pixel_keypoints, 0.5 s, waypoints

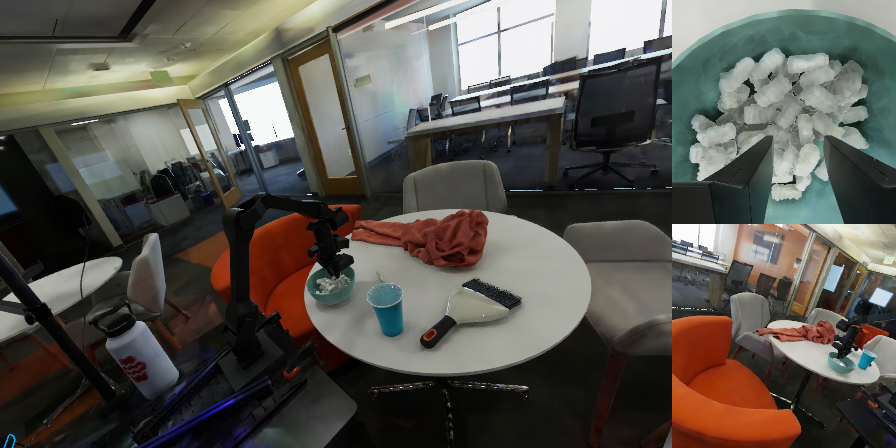R -6 173 952, 23 90 37, 62 16 -77, 27. Camera 589, -25 -89 -38

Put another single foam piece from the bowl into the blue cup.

R487523486490569479501571486
